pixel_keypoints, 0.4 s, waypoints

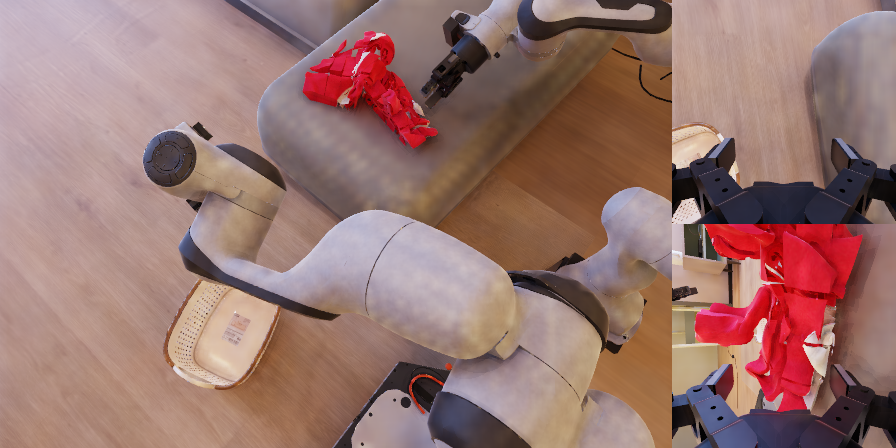R 212 -292 990, -68 70 23, 33 1 94, 85. L -206 -76 837, -2 1 100, 74 -67 2, 85. Camera 1200, 0 -41 -91

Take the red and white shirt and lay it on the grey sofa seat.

R651216470610268470614291473 L380432500417416500376470500
